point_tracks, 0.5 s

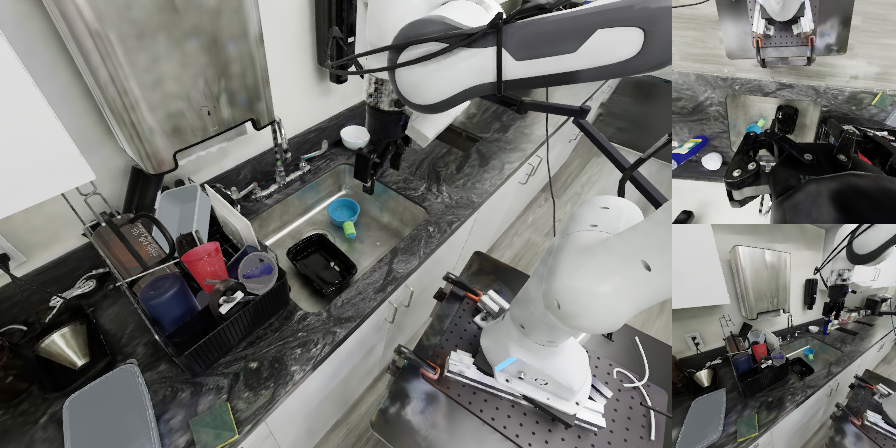R 89 -85 666, 2 68 73, -63 58 -52, 87. Camera 782, 0 -68 -73
0: (387.7, 125.6, 0.578)
1: (396.8, 167.0, 0.694)
2: (365.8, 195.1, 0.639)

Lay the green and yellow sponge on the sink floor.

0: (353.0, 165.7, 0.565)
1: (369.4, 202.8, 0.678)
2: (331.4, 231.9, 0.626)
